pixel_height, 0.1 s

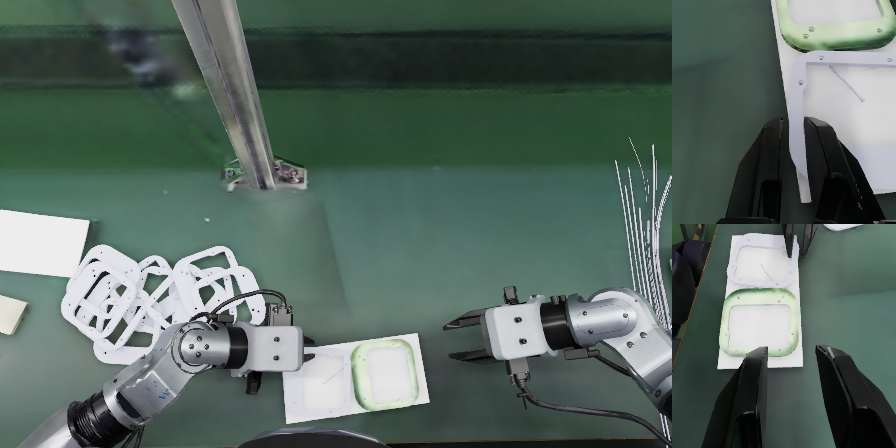R 159 589 19, -77 63 -11, -12 3 99, 25. L -16 685 9, 77 64 -1, -2 0 -100, 12. Camera 700, 3 97 26, 100 -3 0

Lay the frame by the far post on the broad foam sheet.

R456340111500500500501 L307350015500500500515
